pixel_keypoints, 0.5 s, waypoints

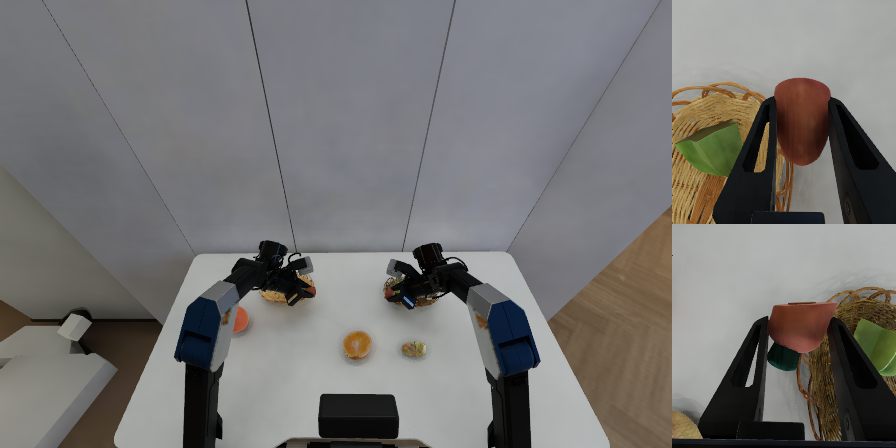R 169 210 870, -57 37 73, 42 -64 65, 36. L -82 204 878, 65 37 66, 33 65 -69, 29. Camera 863, -3 -70 -71

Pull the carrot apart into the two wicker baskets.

R606582534575595560583582541 L423572546451588570445576554
